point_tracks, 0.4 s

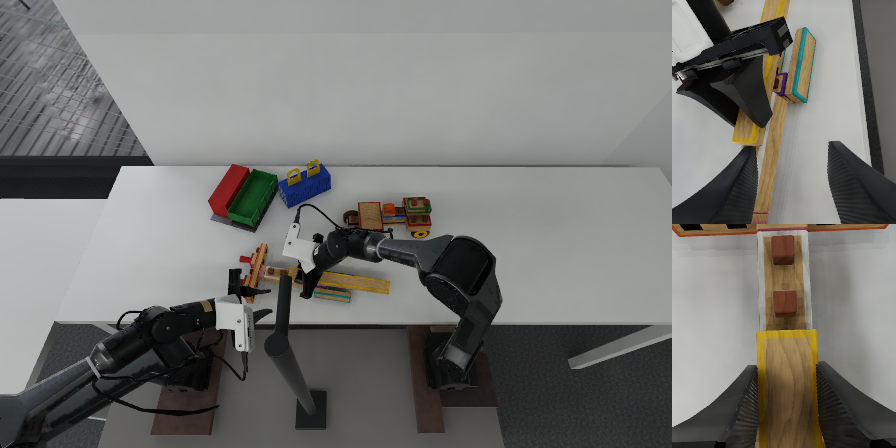R -87 125 893, -49 40 77, 15 -84 53, 31. L -163 174 793, 70 -3 71, 7 100 -2, 38. Camera 889, 0 -54 -84
0: (323.3, 258.0, 0.800)
1: (299.4, 282.9, 0.880)
2: (303.4, 264.6, 0.907)
10: (212.6, 312.8, 0.707)
11: (264.2, 314.5, 0.792)
12: (262.6, 288.5, 0.794)

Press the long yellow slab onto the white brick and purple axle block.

0: (324.5, 259.4, 0.810)
1: (302.6, 278.5, 0.899)
2: (304.3, 271.4, 0.909)
10: (212.6, 312.7, 0.707)
11: (264.3, 314.4, 0.792)
12: (262.7, 288.5, 0.793)
